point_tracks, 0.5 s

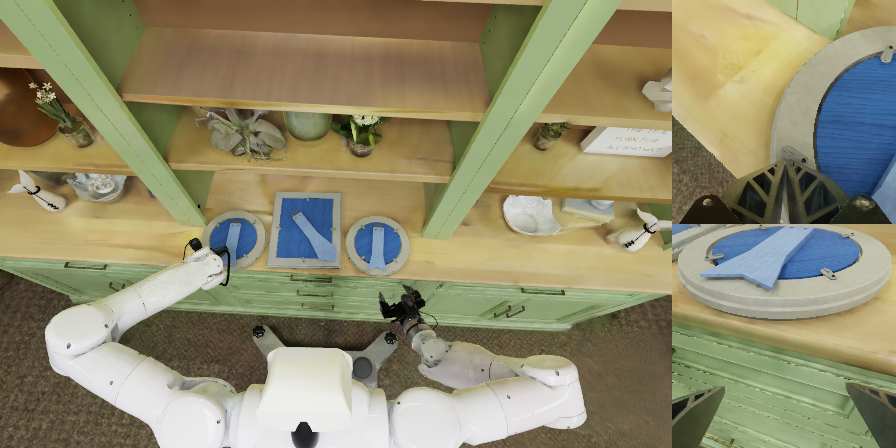R 203 242 1201, -25 -48 84, 96 -26 14, 86. L -449 118 1197, -34 -1 94, 80 -53 29, 0. Camera 1353, 1 -46 -89
0: (408.1, 316.6, 1.100)
1: (379.3, 296.9, 1.194)
2: (407.4, 288.4, 1.208)
10: (208.0, 261.4, 1.085)
11: (211.0, 256.1, 1.200)
12: (205.9, 259.2, 1.195)

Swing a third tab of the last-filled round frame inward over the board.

0: (408.1, 316.6, 1.100)
1: (379.3, 296.9, 1.194)
2: (407.4, 288.3, 1.209)
10: (206.7, 256.4, 1.093)
11: (209.7, 251.6, 1.209)
12: (204.6, 254.7, 1.203)
